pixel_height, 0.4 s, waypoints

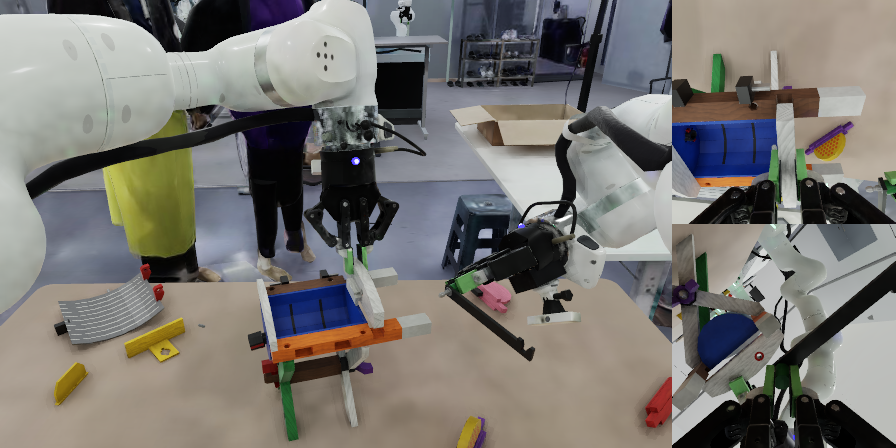R 162 376 578, -84 7 -53, 38 -62 -68, 15. L 21 359 610, 6 97 -25, 97 1 25, 14. Camera 567, -1 44 90, 100 2 0

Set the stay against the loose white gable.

R430289184470529494485 L356264208500500500486
